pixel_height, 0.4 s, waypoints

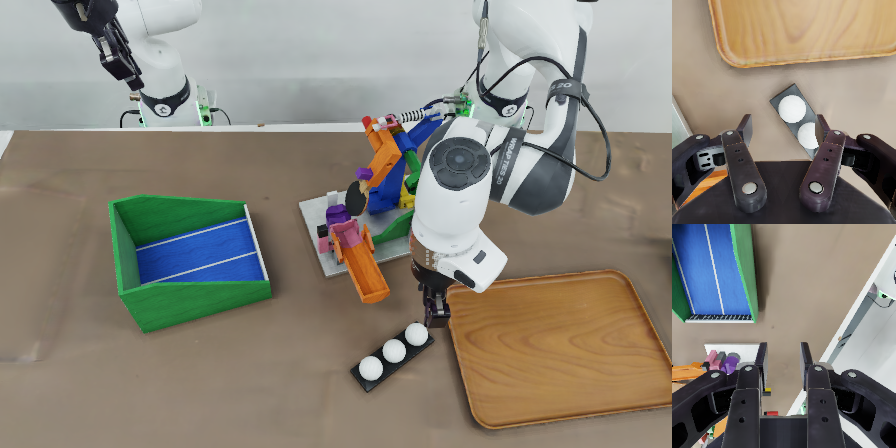R -309 558 679, 19 98 7, -33 0 95, 29. L 170 789 397, 5 100 -3, 5 -4 -100, 62. Camera 896, 2 82 58, 100 -2 0

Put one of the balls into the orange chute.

R097077340497501507499 L421322076504489506501
